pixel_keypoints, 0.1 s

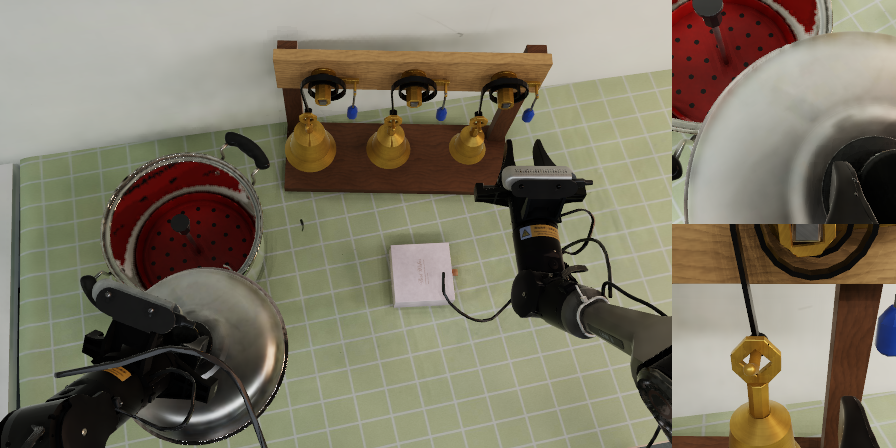R 261 -103 916, 1 -87 50, 100 1 -2, 32. L -171 130 733, 25 -18 95, 93 32 -19, 36. Camera 987, 0 -34 -94

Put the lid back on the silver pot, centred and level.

R698501500665390500707390500 L284673501349614506333606496
